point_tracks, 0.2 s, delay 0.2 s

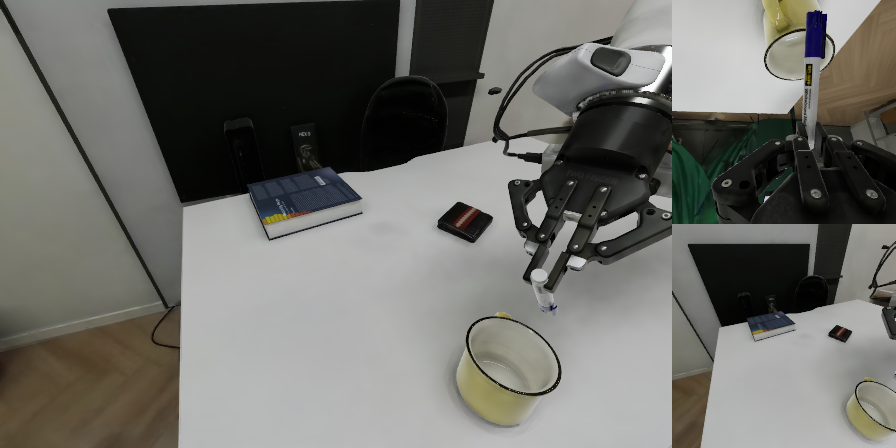R 199 49 289, -48 87 -2, 63 33 -70, 15. Camera 410, -4 -81 -58
0: (601.2, 166.3, 0.292)
1: (524.1, 267.2, 0.302)
2: (564.6, 283.4, 0.277)

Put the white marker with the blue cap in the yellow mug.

0: (602.2, 172.5, 0.264)
1: (534.1, 291.0, 0.261)
2: (561.2, 302.2, 0.250)
